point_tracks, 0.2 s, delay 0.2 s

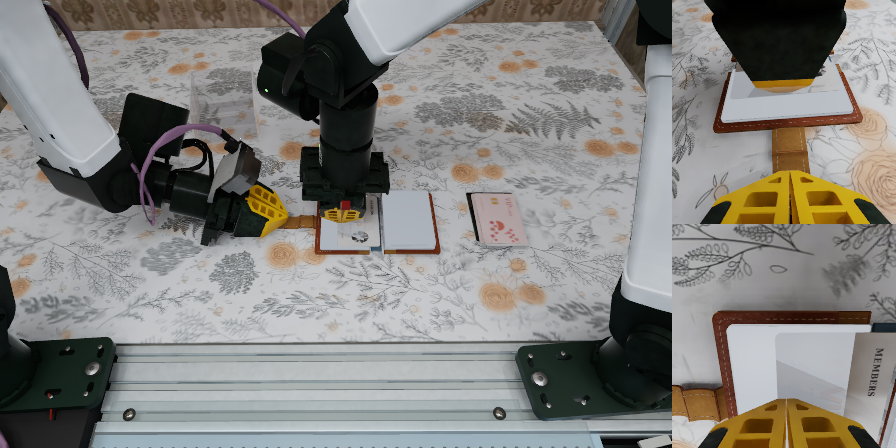R 7 -13 578, -3 60 80, 100 3 1, 0. L -76 -10 584, 94 24 25, -5 80 -60, 0. Camera 457, -2 -63 -77
0: (345.8, 145.6, 0.482)
1: (333.7, 213.5, 0.578)
2: (349.1, 214.0, 0.578)
10: (185.4, 192.5, 0.554)
11: (277.5, 222.5, 0.578)
12: (279.5, 210.5, 0.590)

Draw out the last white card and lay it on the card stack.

0: (355.6, 150.2, 0.484)
1: (346.9, 220.5, 0.577)
2: (362.3, 220.4, 0.577)
10: (183.0, 198.7, 0.554)
11: (274.3, 230.7, 0.581)
12: (276.1, 219.1, 0.594)
